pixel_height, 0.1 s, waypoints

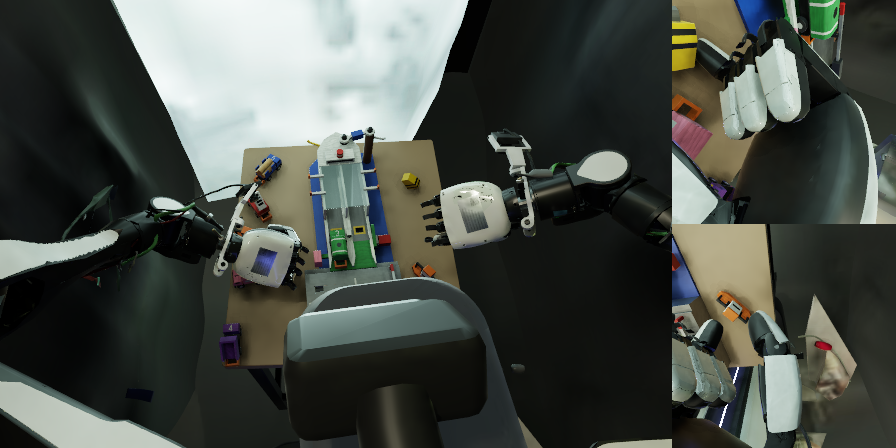R 212 639 353, 1 97 -25, 100 1 9, 26, tips 43 99 66, 46 47 71, 22 75 5, 35 74 -9, 46 75 -28. L -103 753 368, -1 100 1, 93 1 -37, 29, tips 39 -101 72, 39 -46 74, 22 -73 14, 35 -74 -2, 50 -73 -16. Camera 765, 1 86 51, 100 -1 0

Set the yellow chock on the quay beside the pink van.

R457236125500499500505t500499500i500502499 L278251035500499500506t500500500i500499500
